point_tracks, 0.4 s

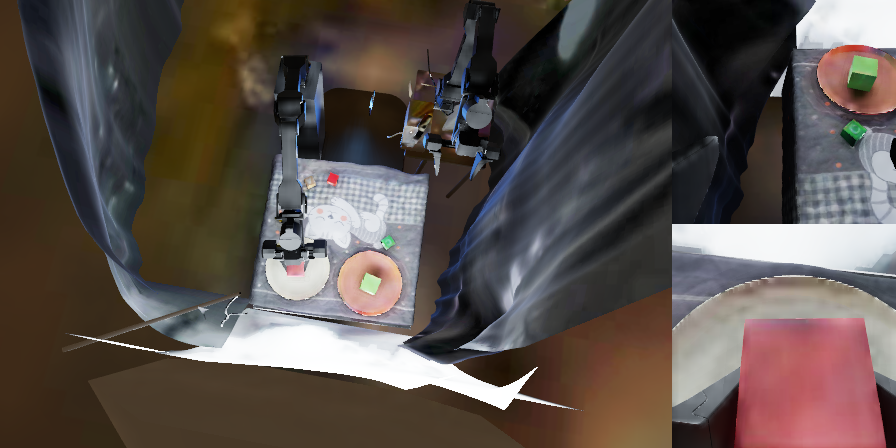R -119 131 1373, 1 83 56, -100 1 0, 45. L 306 -131 1186, -12 88 45, -99 -15 3, 85. Camera 1439, 0 -19 -98
0: (293.8, 235.2, 1.305)
1: (307.1, 267.7, 1.373)
2: (285.6, 267.9, 1.373)
10: (466.1, 128.0, 1.132)
11: (434.3, 170.3, 1.188)
12: (474.6, 176.4, 1.184)

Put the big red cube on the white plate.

0: (294.2, 235.8, 1.316)
1: (304.8, 268.0, 1.384)
2: (288.9, 268.3, 1.384)
10: (466.1, 128.0, 1.132)
11: (434.2, 170.4, 1.188)
12: (474.8, 176.5, 1.185)
